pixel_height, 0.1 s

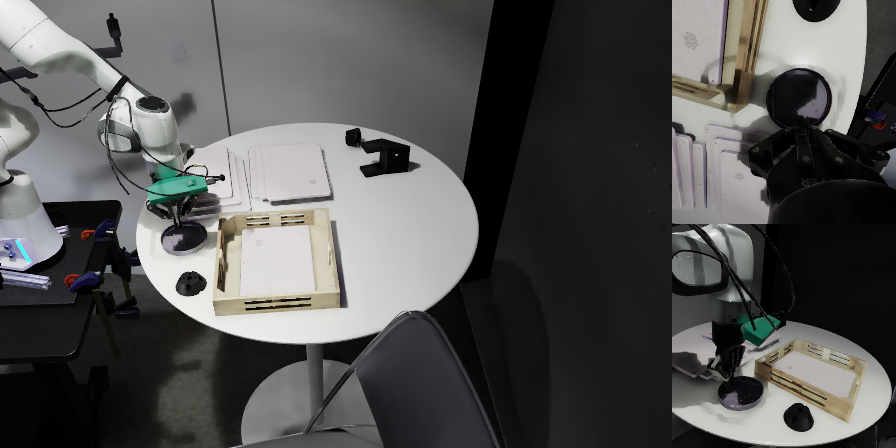R -407 971 1146, -1 100 0, -92 -1 -39, 7. Camera 1006, 0 65 76, 100 0 0

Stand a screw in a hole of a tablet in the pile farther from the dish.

R181227021500500499499
